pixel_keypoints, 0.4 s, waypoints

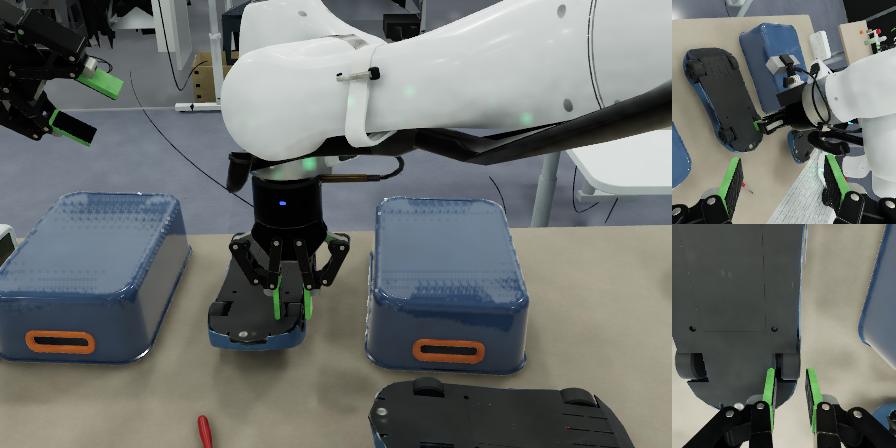R -50 95 782, 2 91 41, 100 1 -6, 30. L -243 -114 693, 82 41 40, 57 -49 -66, 76. Camera 571, 0 -86 -52

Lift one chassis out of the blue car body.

R453483502450622500466623503 L152248500285293500253376500
